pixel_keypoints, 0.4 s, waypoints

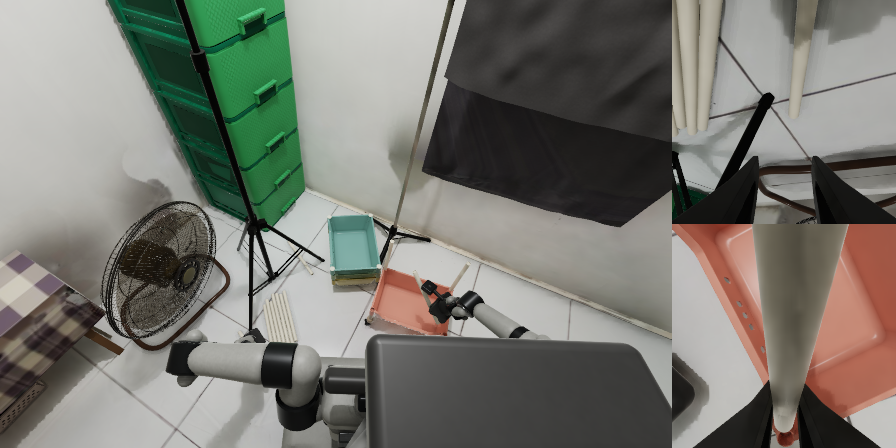R 367 329 1146, -23 39 89, 75 -52 42, 15. L -340 459 1180, -29 28 91, -77 50 -40, 33. Camera 1346, 0 -62 -78

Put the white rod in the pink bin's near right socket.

R616624504596633507600629501 L413684520404686517418670520
